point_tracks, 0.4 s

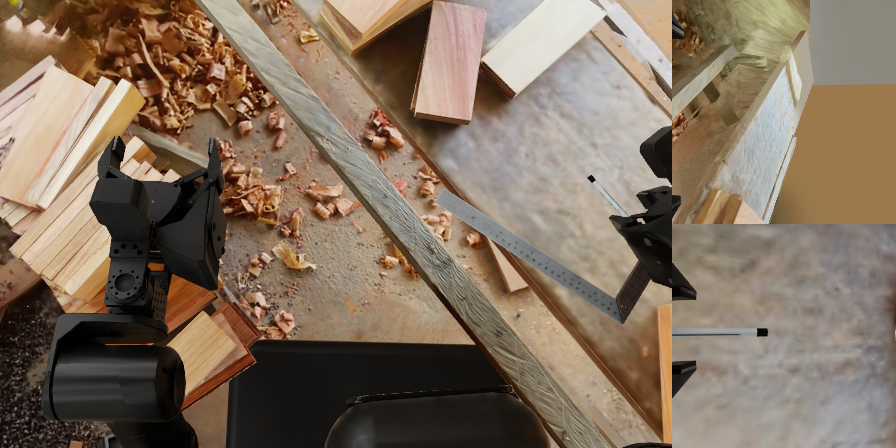R 408 -16 978, -23 -10 97, 78 -62 12, 44. L -203 -109 861, 4 -90 44, 100 3 -2, 105. Camera 991, 0 -19 -98
0: (695.8, 220.5, 0.862)
1: (616.2, 227.0, 0.975)
2: (650.2, 198.1, 0.982)
10: (153.1, 222.5, 0.809)
11: (219.6, 135.0, 0.860)
12: (117.0, 131.9, 0.863)

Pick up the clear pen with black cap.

0: (690.4, 223.2, 0.876)
1: (612.8, 229.7, 0.989)
2: (646.3, 201.2, 0.997)
